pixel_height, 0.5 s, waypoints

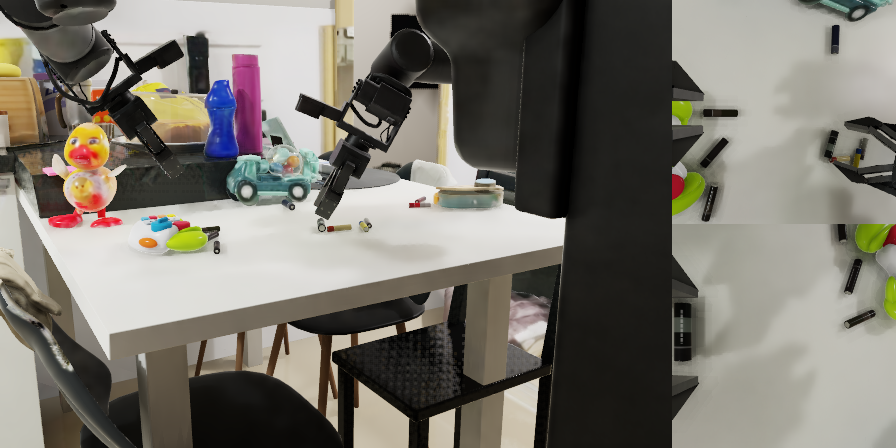R -23 234 1099, -47 88 -3, -7 -1 100, 58. L -270 153 1042, 52 82 24, 41 0 -91, 19. Camera 272, 0 23 97, 100 0 0

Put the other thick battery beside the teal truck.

R318220016499500500493 L171166119500500500501
